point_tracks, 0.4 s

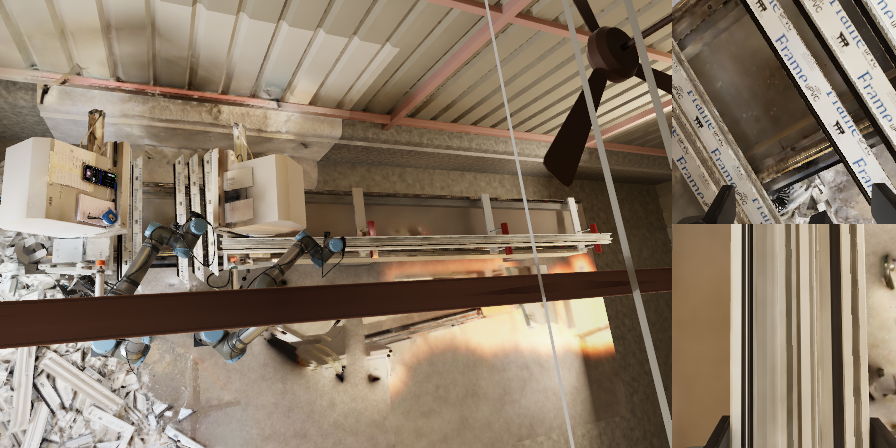R -68 121 2564, -21 4 98, -1 100 -4, 84. L -810 45 2184, -55 11 83, 73 54 42, 88. Camera 2652, 38 -24 -90
0: (328.7, 243.8, 2.447)
1: (325.0, 235.2, 2.566)
2: (324.8, 252.0, 2.562)
10: (187.6, 230.5, 2.085)
11: (190.7, 238.0, 2.207)
12: (172.6, 227.1, 2.162)

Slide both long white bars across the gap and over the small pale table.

0: (324.4, 243.8, 2.437)
1: (320.6, 238.2, 2.555)
2: (320.6, 249.1, 2.552)
10: (188.9, 234.0, 2.086)
11: (191.1, 241.7, 2.206)
12: (175.1, 228.2, 2.166)
